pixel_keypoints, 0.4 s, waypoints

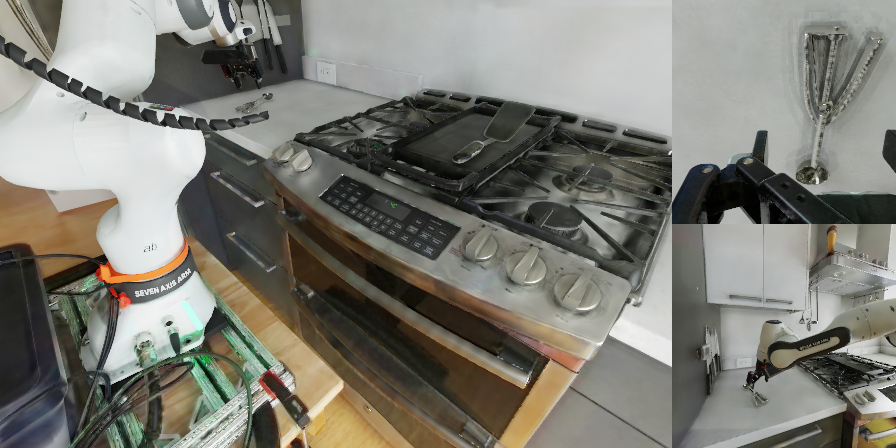R -313 -497 1191, 17 56 81, -94 -15 30, 83. Camera 371, -2 -81 -59

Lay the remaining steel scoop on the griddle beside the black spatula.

R399258508422306507400304505
